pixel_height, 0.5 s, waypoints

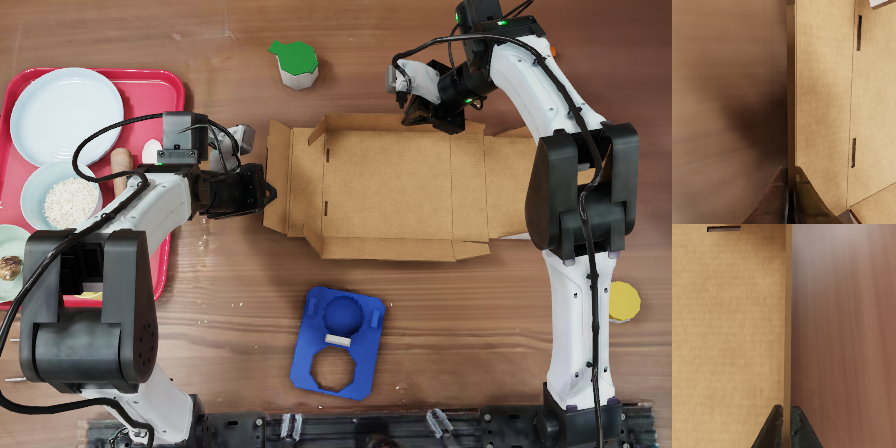R 111 862 436, -57 82 -3, 3 6 100, 2. L -110 866 311, 55 79 26, 82 -56 -2, 2. Camera 905, -1 96 29, 100 1 0

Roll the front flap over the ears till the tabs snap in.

R410119043500500500498 L273189052503498526498
